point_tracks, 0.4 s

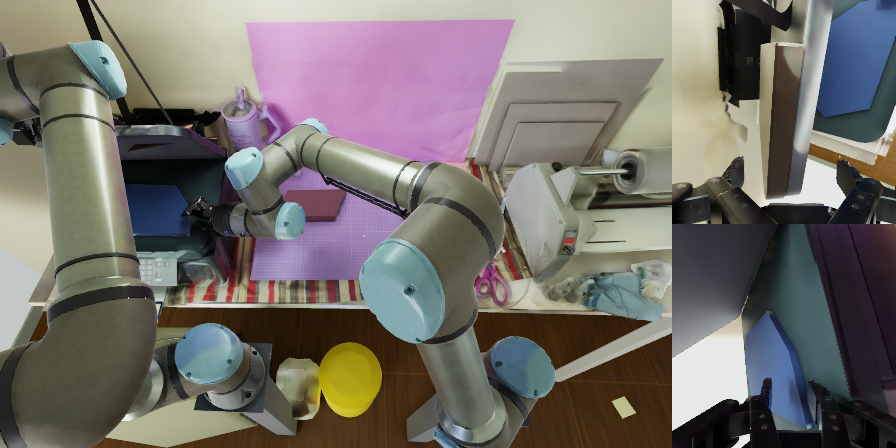R -352 -13 928, -84 -2 54, 41 63 66, 37. L -581 -208 740, -29 18 94, 8 98 -16, 88. Camera 974, -2 -56 -83
0: (226.1, 219.3, 0.863)
1: (184.8, 211.1, 0.909)
2: (200.3, 226.0, 0.947)
10: (7.9, 86.4, 0.628)
11: (38.8, 144.2, 0.732)
12: (41.0, 92.6, 0.749)

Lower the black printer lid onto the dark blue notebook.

0: (232.1, 218.0, 0.846)
1: (189.8, 209.8, 0.892)
2: (205.3, 224.8, 0.930)
10: (7.9, 86.5, 0.628)
11: (38.8, 144.3, 0.732)
12: (41.0, 92.7, 0.749)
